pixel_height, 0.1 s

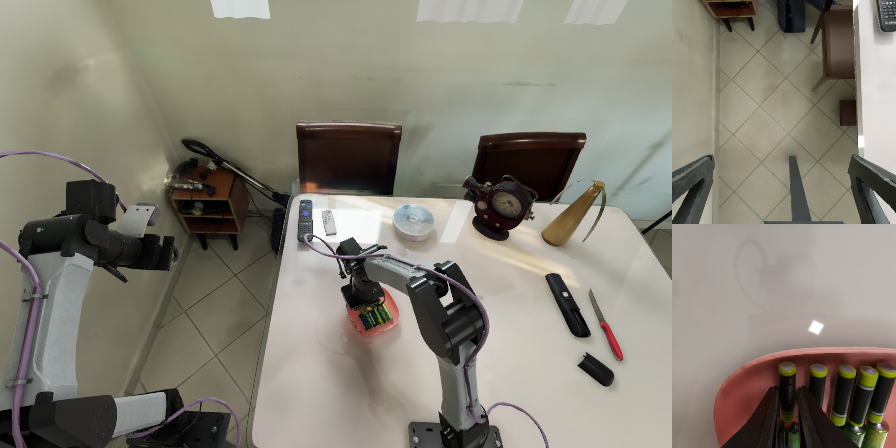R 71 864 430, -2 100 6, 92 0 39, 13. L -389 580 402, 1 88 48, 100 2 -5, 90. Camera 885, 0 76 64, 100 0 0

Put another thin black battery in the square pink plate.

R360303026501500501512 L153255305500500500501
